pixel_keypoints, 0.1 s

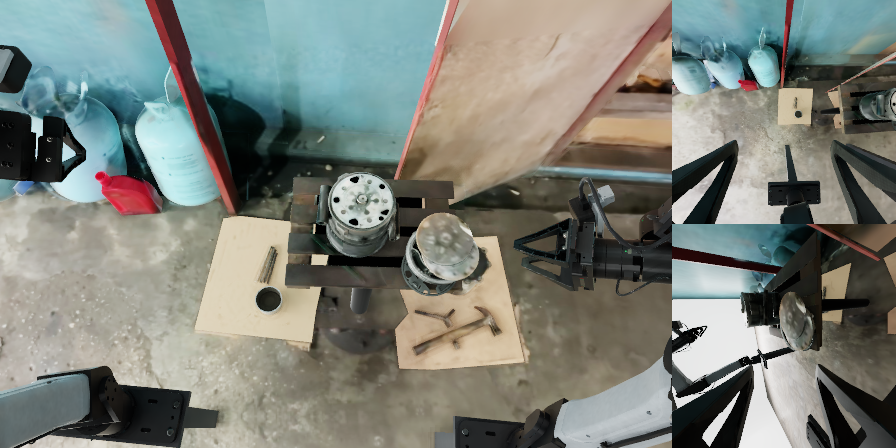R 291 45 689, -84 -3 54, 47 45 76, 66. L -353 -87 533, 5 -7 100, 99 10 -5, 98. Camera 760, 0 -41 -91

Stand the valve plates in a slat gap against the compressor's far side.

R778559512684528502687562500
